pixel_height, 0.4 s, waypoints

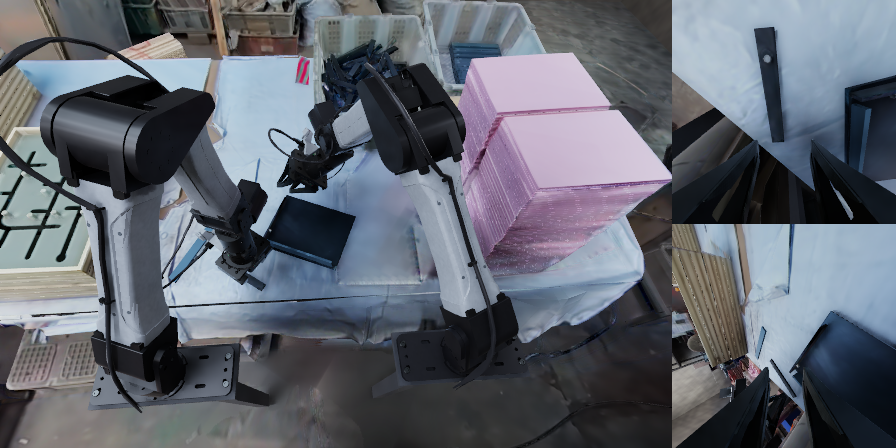R -97 653 491, -71 71 -3, 70 71 5, 36. L -170 710 294, 0 100 0, 55 -1 83, 54. Camera 768, 3 86 51, 100 -4 0

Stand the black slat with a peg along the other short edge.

R287185115500500500499 L251275045499495500501
